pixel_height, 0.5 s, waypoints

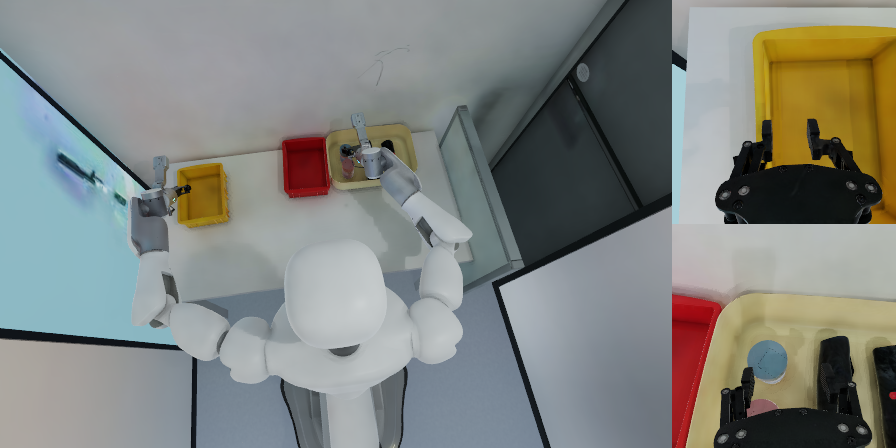R 55 1099 765, -20 67 72, 96 -1 27, 63. L -595 1120 601, -12 77 63, 98 1 19, 31. Camera 1242, -1 93 38, 100 1 0

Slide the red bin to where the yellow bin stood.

R368152170500505501506 L202183123500502500501
